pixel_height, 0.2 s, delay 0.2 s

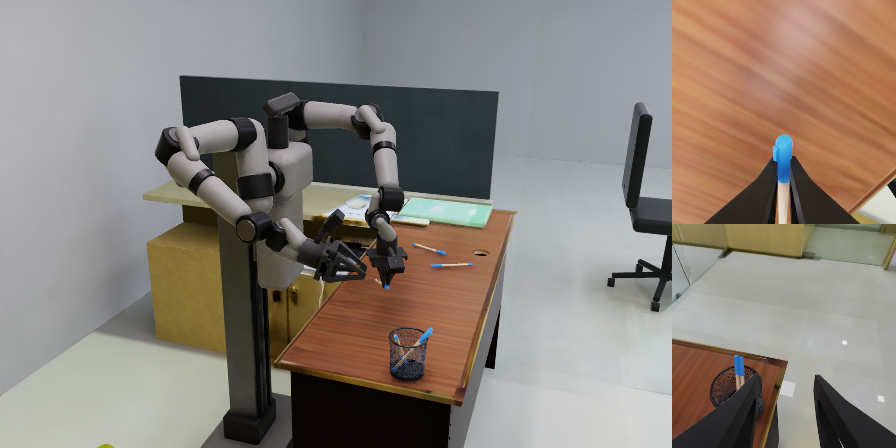R 53 558 1238, 94 32 -11, -12 0 -99, 35. L 133 741 1565, -1 100 -1, -98 -2 -17, 7. Base. Camera 857, 0 34 94, 100 0 0

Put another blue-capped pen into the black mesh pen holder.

R361271299 L403273221445513493493 B500500500
